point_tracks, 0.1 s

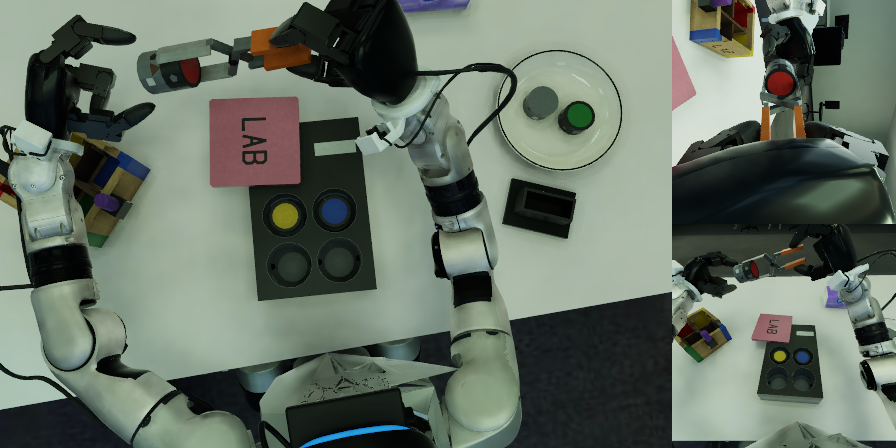R -49 -175 525, -95 -8 31, -28 -23 -93, 35, tips -30 65 129, -30 106 123, -56 44 53. L -216 -162 573, 98 -18 -2, -18 -93 -33, 62, tips 29 48 123, 33 122 125, 53 41 49. Camera 780, 0 -12 -99
0: (406.8, 44.2, 0.488)
1: (296.4, 61.2, 0.551)
2: (275.9, 31.2, 0.500)
3: (-0.030, 0.065, 0.129)
4: (-0.030, 0.106, 0.123)
5: (-0.056, 0.044, 0.053)
10: (27.7, 94.0, 0.576)
11: (124.1, 33.7, 0.560)
12: (146.9, 111.6, 0.586)
13: (0.029, 0.048, 0.123)
14: (0.033, 0.122, 0.125)
15: (0.053, 0.041, 0.049)

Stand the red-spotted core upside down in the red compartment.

0: (406.9, 44.1, 0.488)
1: (290.4, 52.2, 0.534)
2: (283.0, 41.3, 0.516)
4: (-0.030, 0.106, 0.124)
10: (37.9, 91.1, 0.576)
11: (133.9, 28.5, 0.559)
12: (157.3, 112.4, 0.588)
